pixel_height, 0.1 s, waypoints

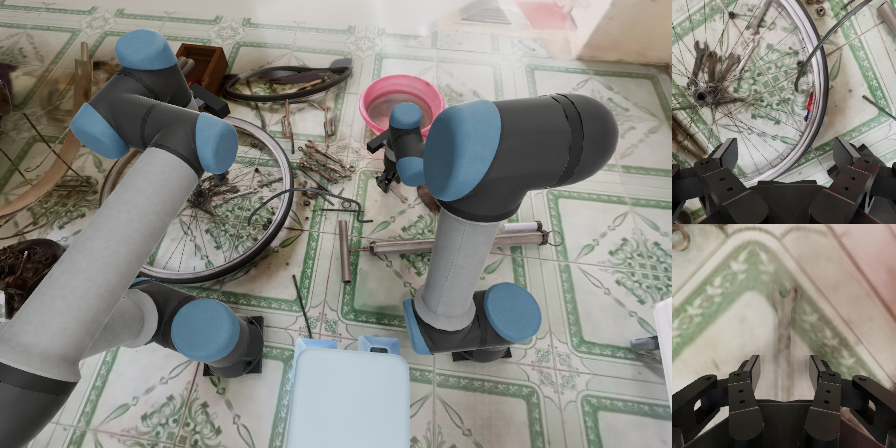R 156 920 619, 0 100 0, 76 0 65, 45. L -297 631 470, -1 100 -2, 78 0 -62, 85. Camera 942, -2 89 46, 100 2 0

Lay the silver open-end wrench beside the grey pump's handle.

R392184021500500500499 L207168311
